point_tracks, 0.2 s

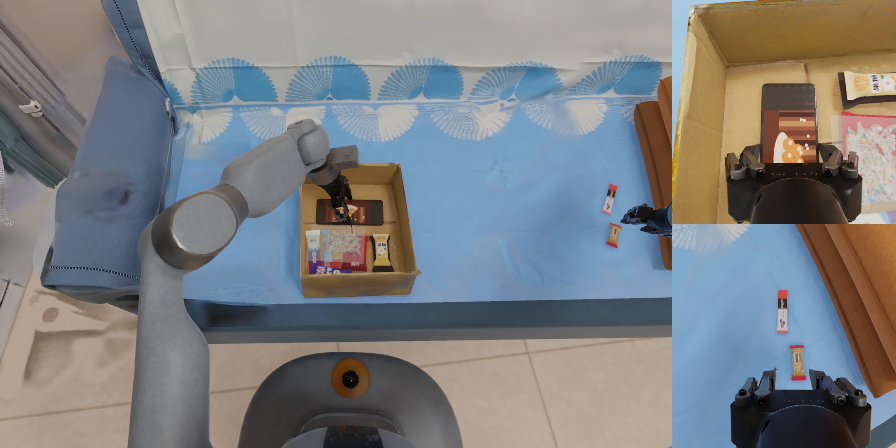R 697 2 914, 19 9 98, 89 41 -21, 43. L 39 -35 1055, 34 45 83, -2 88 -47, 76. Camera 966, -2 -41 -91
0: (665.7, 219.5, 0.797)
1: (619.1, 219.4, 0.921)
2: (647.1, 230.4, 0.908)
10: (335.3, 187.9, 0.955)
11: (350.4, 226.9, 1.032)
12: (350.5, 196.1, 1.077)

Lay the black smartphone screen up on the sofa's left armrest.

0: (665.5, 219.5, 0.797)
1: (618.9, 219.4, 0.921)
2: (647.1, 230.4, 0.908)
10: (335.1, 183.3, 0.932)
11: (350.6, 216.8, 1.018)
12: (350.7, 198.6, 1.044)
